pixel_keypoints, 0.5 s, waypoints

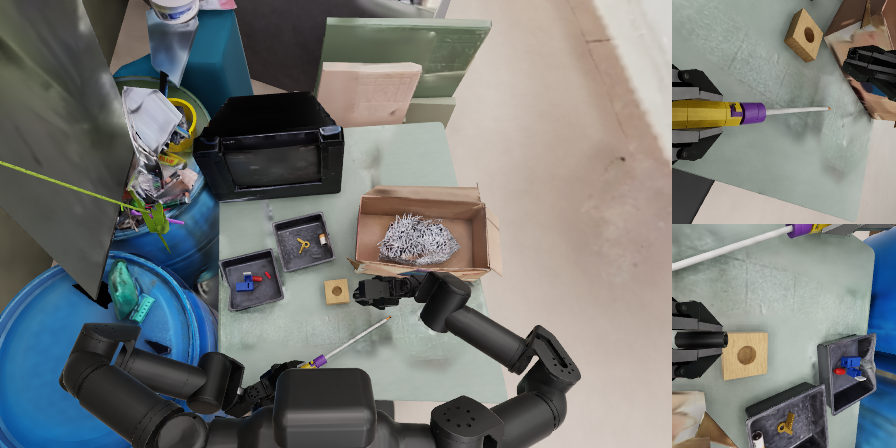R 71 205 1238, -62 24 75, -6 -97 25, 16. L -91 404 1186, 60 -5 80, 49 81 -32, 26. Camera 1314, 2 -38 -92

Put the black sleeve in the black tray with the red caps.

R529588507498597505498587502 L436742500469724504465714497
